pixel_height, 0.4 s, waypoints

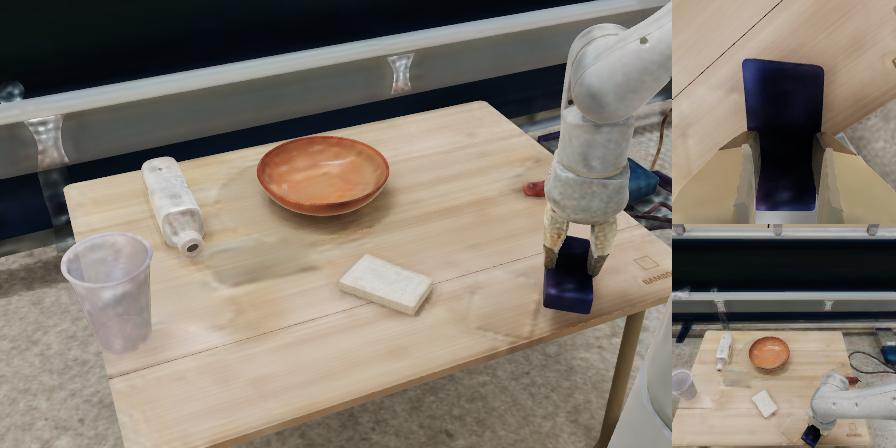R 302 609 763, 0 100 -1, 97 0 -25, 49. Camera 665, 0 58 82, 100 0 0

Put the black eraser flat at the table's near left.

R461276077500475499493
